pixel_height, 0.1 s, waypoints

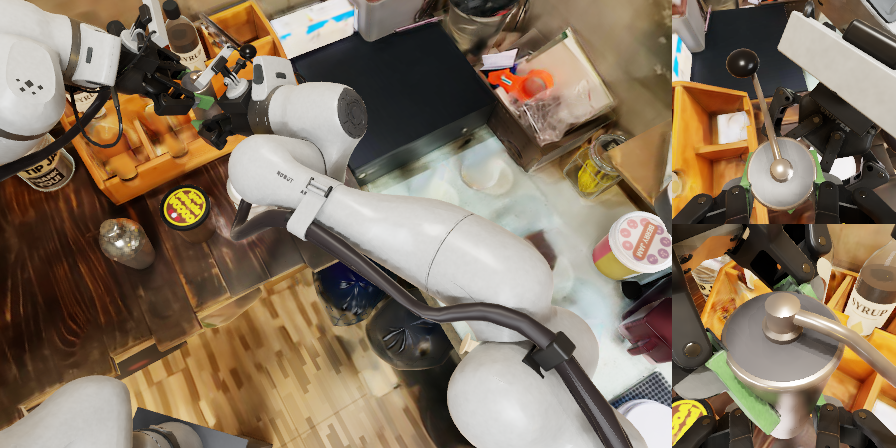R -236 722 526, -76 52 37, 44 0 90, 47. L -227 653 526, 68 69 24, 34 -1 -94, 46. Camera 1051, 0 92 39, 100 0 0

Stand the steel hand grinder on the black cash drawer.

R206116329500500499460 L200090402500500500532
